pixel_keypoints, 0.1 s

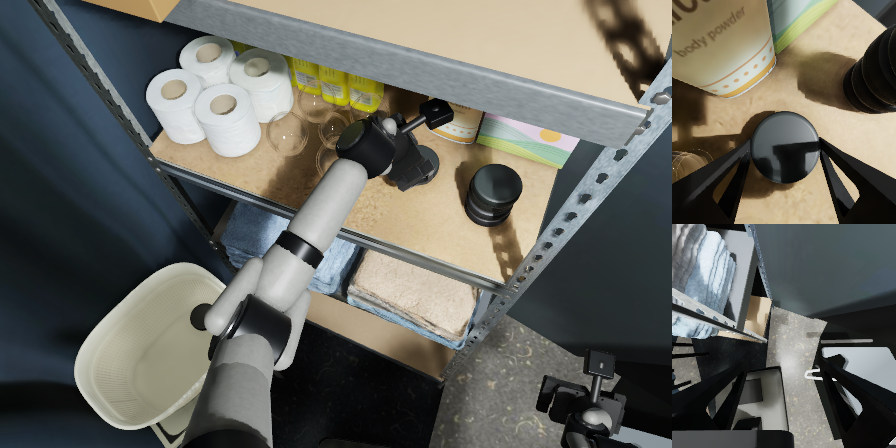R 443 310 891, 21 -10 97, 96 21 -18, 89. L 144 -111 854, 56 19 81, 38 81 -45, 78. Base. Camera 743, -7 -46 -88

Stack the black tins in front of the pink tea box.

R753793500704734500762756501 L554363451599428457573369457 B500500500
